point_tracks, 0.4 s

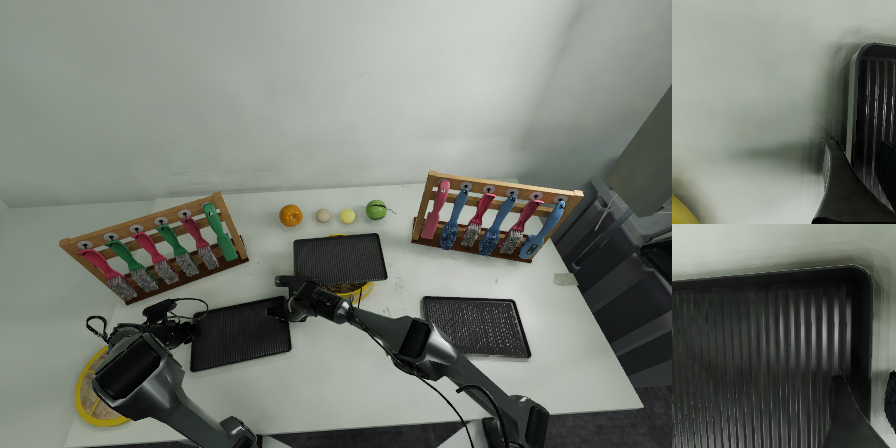R -137 261 955, -34 42 84, 93 5 36, 23. L -397 305 928, 25 26 93, 92 -36 -15, 23. Camera 926, -2 -62 -79
0: (298.2, 306.6, 0.854)
1: (280.2, 316.0, 0.947)
2: (295.1, 315.3, 0.963)
10: (160.4, 336.5, 0.816)
11: (199.1, 331.9, 0.924)
12: (185.7, 336.7, 0.931)

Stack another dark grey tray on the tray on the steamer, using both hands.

0: (297.0, 307.2, 0.864)
1: (281.2, 316.4, 0.959)
2: (292.0, 315.9, 0.970)
10: (160.6, 336.3, 0.821)
11: (197.0, 331.9, 0.931)
12: (187.5, 335.3, 0.935)
